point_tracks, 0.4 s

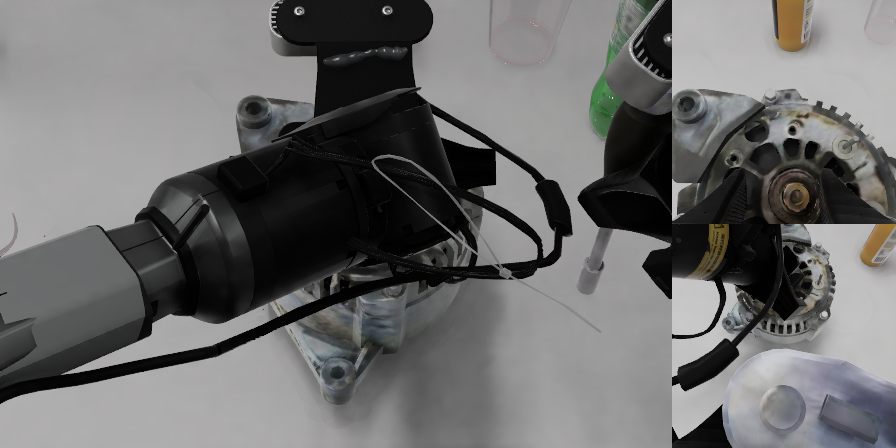R 138 -22 522, -50 13 86, 57 -70 43, 25. L 11 -35 670, -2 -6 100, 100 -3 2, 39. Camera 703, -1 -54 -84
0: (849.7, 128.2, 0.419)
1: (602.2, 211.4, 0.512)
2: (645.0, 147.3, 0.532)
10: (362.3, 167.9, 0.551)
11: (401.3, 165.4, 0.671)
12: (305.3, 168.0, 0.670)

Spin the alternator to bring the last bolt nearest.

0: (849.9, 128.4, 0.419)
1: (614.6, 193.3, 0.518)
2: (633.6, 164.8, 0.527)
10: (293.8, 148.6, 0.561)
11: (406.4, 191.9, 0.665)
12: (327.1, 144.9, 0.683)
